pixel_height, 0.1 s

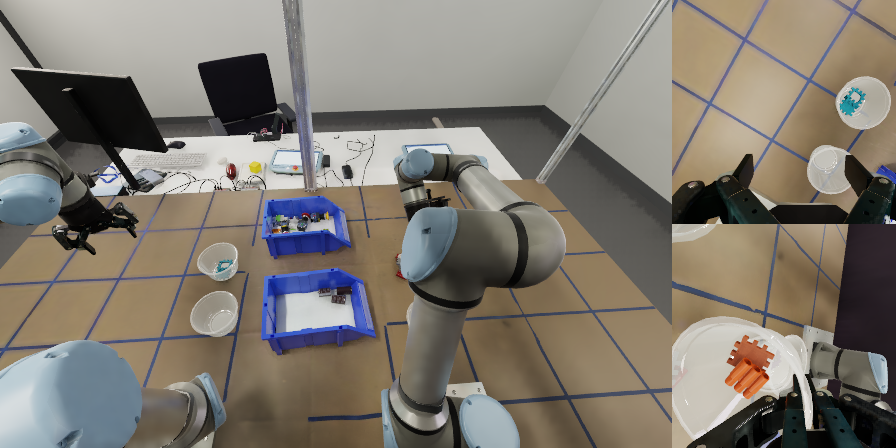R 287 696 502, 24 63 -74, 20 -78 -60, 7. L -568 552 438, -2 100 4, 82 0 58, 90. Camera 901, 0 74 68, 100 0 0

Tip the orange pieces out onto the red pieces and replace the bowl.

R426258183484500495499 L116244348
